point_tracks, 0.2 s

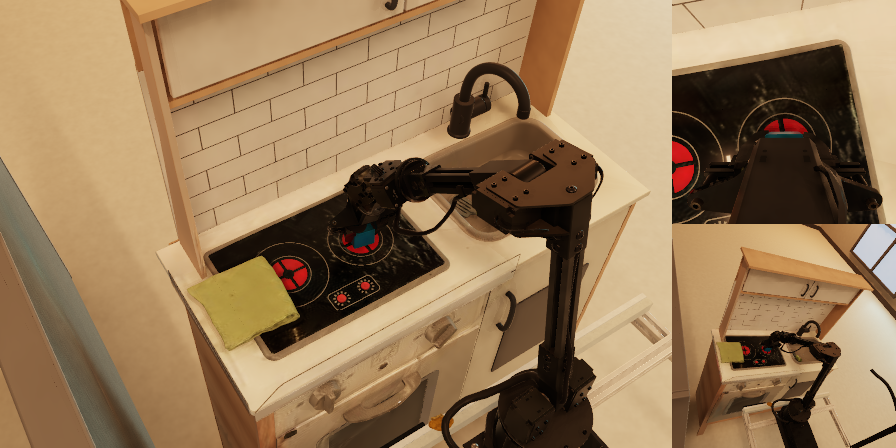R 32 6 1008, -13 34 93, 93 -28 23, 30. Camera 799, 1 -65 -76
0: (375.6, 195.0, 0.896)
1: (342.7, 233.7, 1.002)
2: (376.7, 223.4, 1.013)

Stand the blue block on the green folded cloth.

0: (374.7, 185.8, 0.877)
1: (349.7, 220.8, 0.987)
2: (363.7, 216.9, 0.992)
